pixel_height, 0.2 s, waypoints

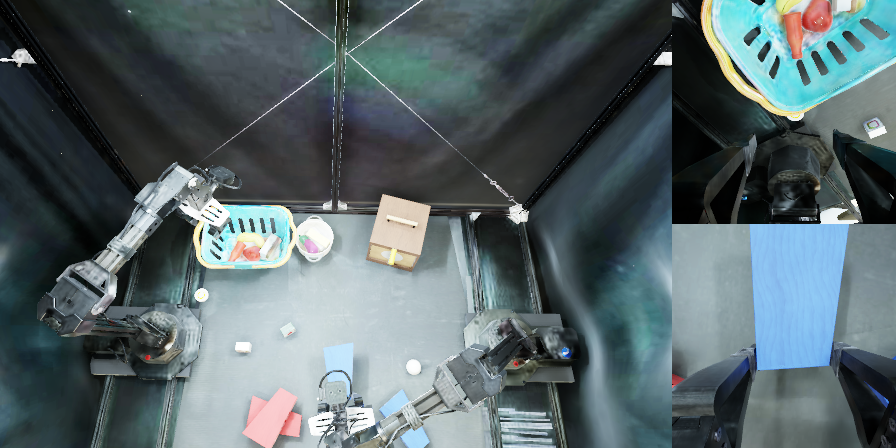R 33 1179 80, 0 79 61, 98 -11 14, 53. L -315 1002 465, -1 100 -4, 86 -1 -51, 62. Camera 1252, 1 90 43, 100 -2 0

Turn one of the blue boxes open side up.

R339389092505481491489 L206229250
